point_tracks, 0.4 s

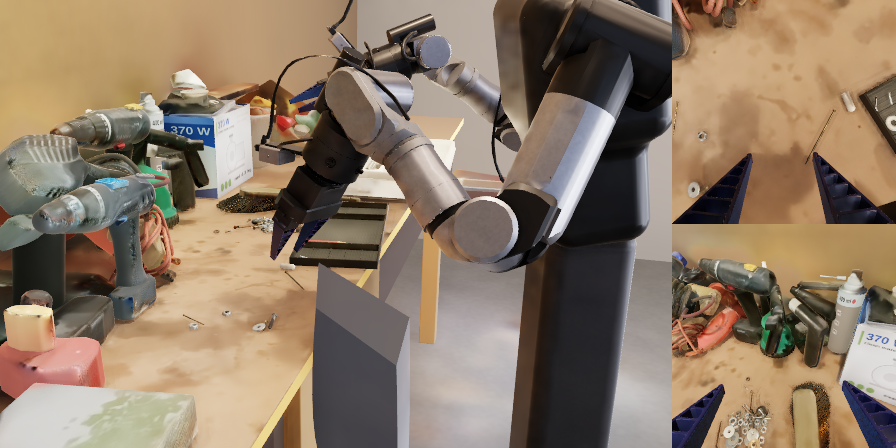R -76 -242 1469, -94 33 -12, -23 -31 92, 103. L -77 39 1120, -46 74 49, 57 -18 80, 56. Camera 459, 0 -95 -31
0: (353.8, 85.5, 1.484)
1: (303.8, 108.9, 1.412)
2: (292.7, 99.1, 1.526)
10: (321.4, 189.5, 1.061)
11: (300.9, 244.2, 1.150)
12: (270.1, 254.4, 1.089)

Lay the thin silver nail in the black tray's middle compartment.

10: (308.6, 181.4, 1.089)
11: (306.1, 244.5, 1.170)
12: (269.2, 251.5, 1.119)
